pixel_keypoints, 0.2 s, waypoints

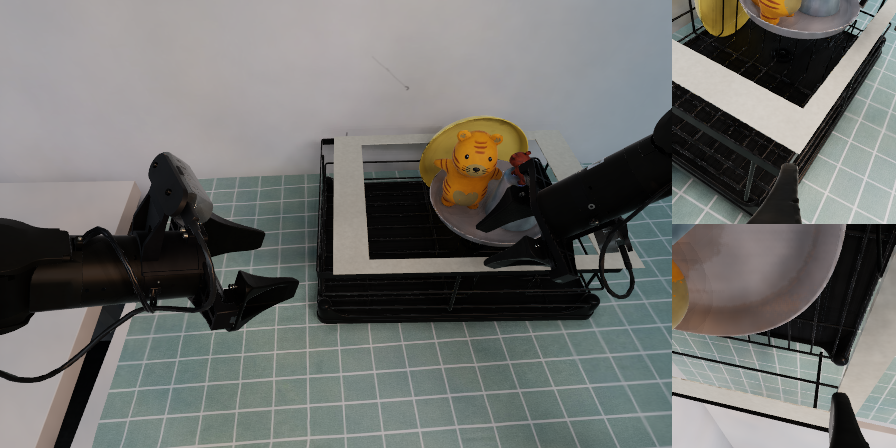R 193 24 495, -56 41 72, 0 87 -49, 43. L -71 39 419, 78 1 62, 51 56 -65, 73. Camera 577, -4 -67 -74

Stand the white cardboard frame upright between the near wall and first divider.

R755462500651494502661567498 L292601469444631452410531465
